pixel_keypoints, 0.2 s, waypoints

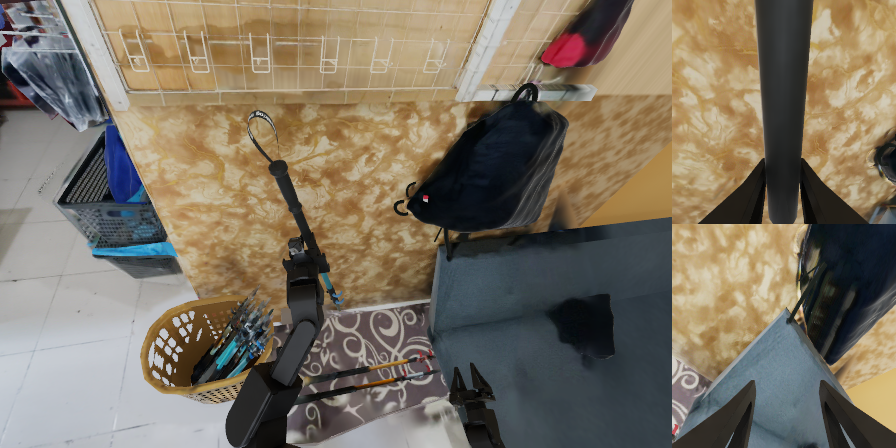R 386 434 954, -4 -78 62, 64 -50 -58, 50. L -72 36 813, -3 -75 66, 98 -15 -13, 25. Base. Camera 1624, 11 -63 -77

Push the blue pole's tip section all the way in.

R640785501617720503640711497 L464568497469507499462509495 B500500500
